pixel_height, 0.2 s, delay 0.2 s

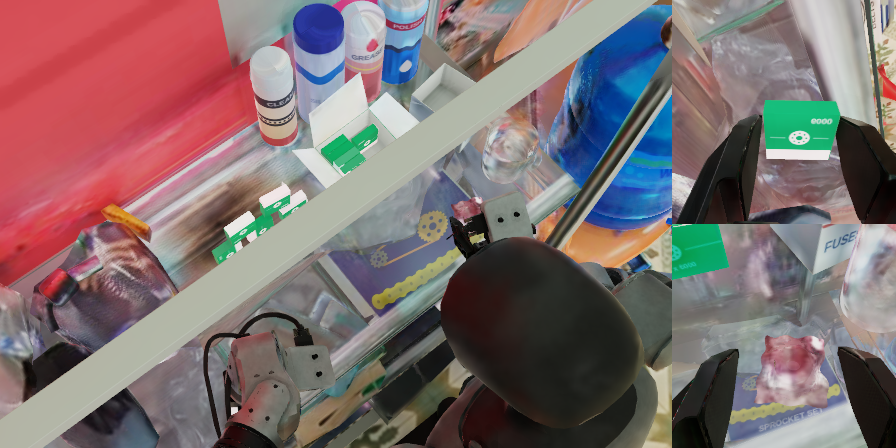R 182 925 405, -29 48 83, 94 0 34, 54. L -104 945 173, -14 99 -4, 25 0 -97, 40. Camera 959, 0 92 39, 100 0 0

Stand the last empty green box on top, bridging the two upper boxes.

R477216034500500500501 L250399014500499500494
